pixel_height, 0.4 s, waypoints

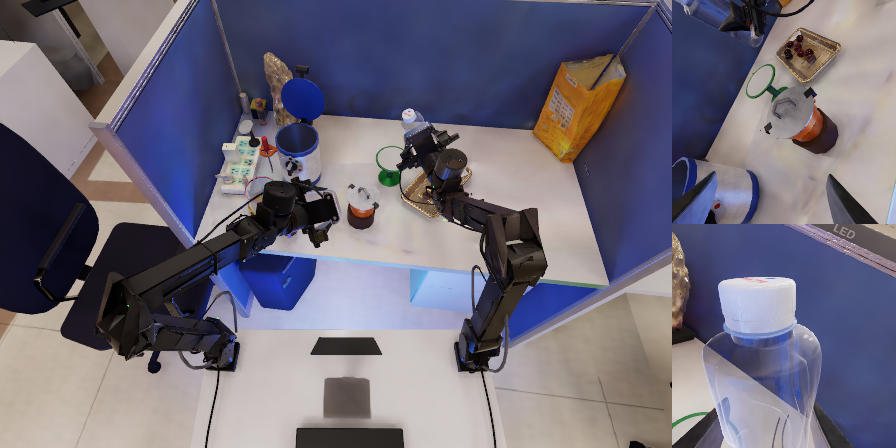R 207 669 697, -26 -3 96, 86 -46 22, 55. L -31 706 488, 63 46 62, 28 61 -74, 76. Camera 916, -1 85 52, 100 1 0

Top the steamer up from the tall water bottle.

R450118239495521525485 L337216159498459450510
